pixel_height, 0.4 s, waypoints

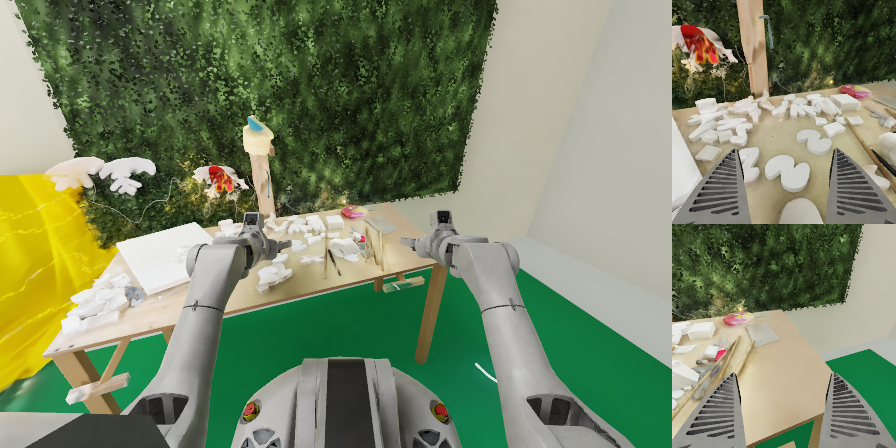R 275 448 756, 2 44 90, 100 -1 -2, 118. L -212 459 756, 0 45 89, 100 -1 0, 118. Base. Camera 545, 0 46 89, 100 0 0

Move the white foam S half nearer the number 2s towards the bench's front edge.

R421240097 L271243086 B513506490
